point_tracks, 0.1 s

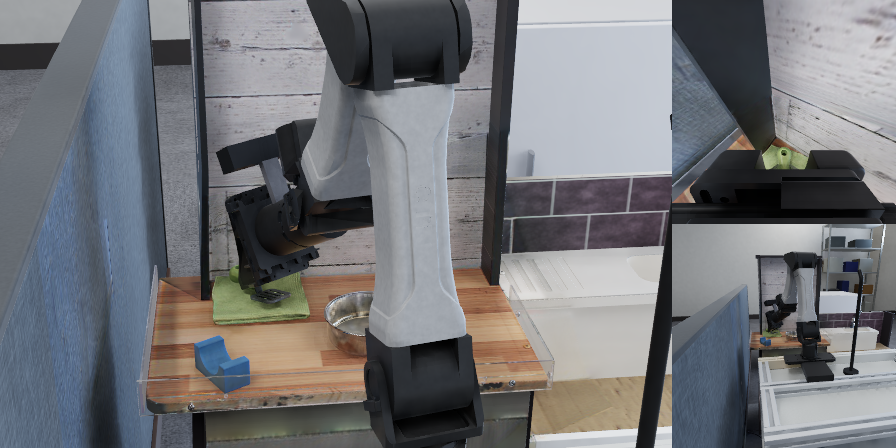R -96 65 1212, -54 19 82, 77 -27 58, 14. Camera 582, 0 -91 -41
0: (306.2, 263.7, 1.114)
1: (239.5, 285.2, 1.202)
2: (263.9, 276.2, 1.222)

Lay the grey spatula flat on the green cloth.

0: (305.9, 263.7, 1.113)
1: (225.1, 290.5, 1.191)
2: (277.5, 271.2, 1.233)
